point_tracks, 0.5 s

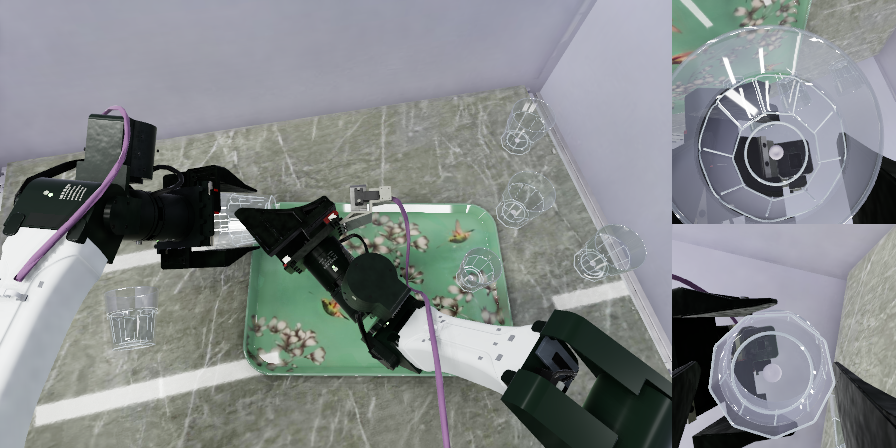R -109 -5 594, -67 -72 21, 7 23 97, 86. L -127 -6 601, 43 4 90, -5 -100 7, 76. Camera 743, 1 -42 -91
0: (314.4, 285.4, 0.569)
1: (247.2, 210.9, 0.543)
2: (265.9, 228.9, 0.646)
10: (180.3, 214.5, 0.493)
11: (244.2, 185.9, 0.605)
12: (246.6, 254.1, 0.598)

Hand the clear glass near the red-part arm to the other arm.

0: (311.7, 280.9, 0.574)
1: (244.5, 207.3, 0.551)
2: (264.8, 226.5, 0.653)
10: (180.3, 214.5, 0.493)
11: (244.7, 200.1, 0.603)
12: (246.1, 239.6, 0.600)
